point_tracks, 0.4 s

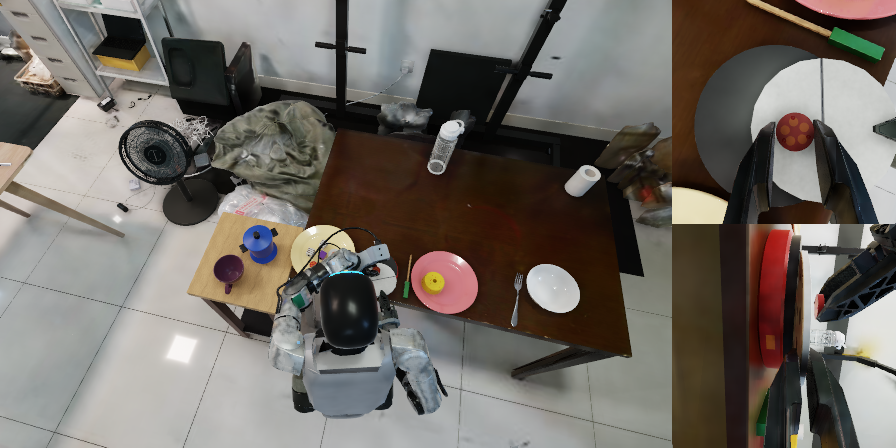R 151 228 1165, -13 -81 57, -2 -57 -82, 5. L 132 152 1182, 68 29 67, 17 83 -53, 26. Camera 1163, 0 -49 -87
0: (390.2, 330.1, 1.096)
1: (381.9, 295.6, 1.175)
2: (382.5, 292.5, 1.155)
10: (352.5, 261.9, 1.102)
11: (377.6, 276.1, 1.170)
12: (374.5, 263.6, 1.194)

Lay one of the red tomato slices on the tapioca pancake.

0: (390.2, 330.1, 1.096)
1: (381.9, 295.3, 1.173)
2: (382.5, 292.7, 1.156)
10: (353.7, 259.5, 1.097)
11: (379.1, 273.0, 1.166)
12: (376.6, 261.3, 1.187)
